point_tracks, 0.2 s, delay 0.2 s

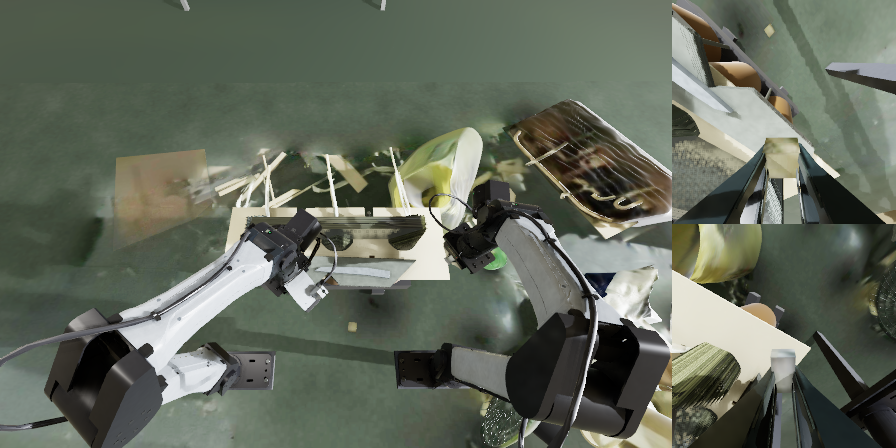R 294 83 674, 0 38 93, 50 80 -32, 19. L -114 130 662, -4 37 93, -68 67 -30, 29. Camera 1138, 0 -41 -91
0: (476.8, 242.2, 0.562)
1: (448.4, 250.7, 0.680)
2: (458.4, 263.8, 0.667)
10: (282.8, 265.6, 0.550)
11: (282.3, 284.0, 0.654)
12: (296.9, 269.5, 0.669)

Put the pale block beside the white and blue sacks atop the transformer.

0: (456.6, 246.7, 0.592)
1: (434.7, 258.5, 0.705)
2: (439.5, 265.0, 0.698)
10: (277.3, 244.4, 0.588)
11: (282.7, 261.7, 0.696)
12: (289.0, 257.1, 0.701)
